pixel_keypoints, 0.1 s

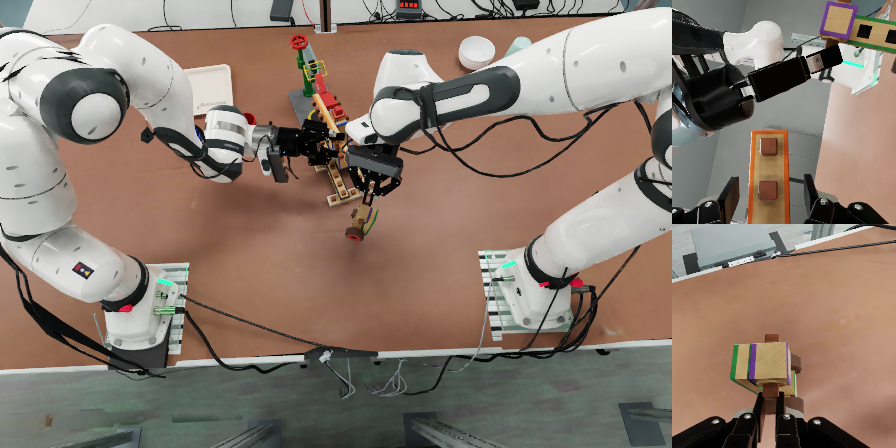R 80 -59 935, -15 77 62, -94 -30 14, 13. L 16 -200 957, 98 10 -15, 7 56 82, 58. Camera 1030, -1 -39 -92

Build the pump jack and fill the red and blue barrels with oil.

R543402500536466501528463499 L460379499506398496504368502
